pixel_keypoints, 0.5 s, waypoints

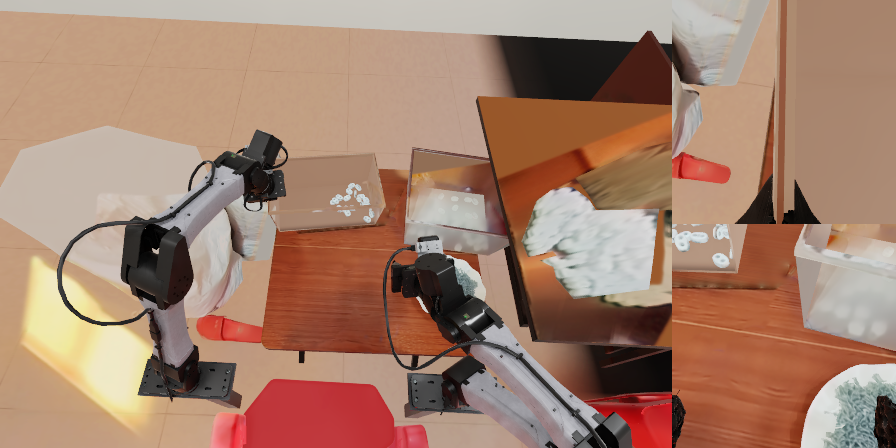R 184 93 873, -10 -35 93, 99 -10 7, 93. L -169 -84 986, 6 8 99, 99 -14 -5, 3. Camera 953, 2 -51 -86

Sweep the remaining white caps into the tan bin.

R595599500553563500602556500 L437444542448452538443453537
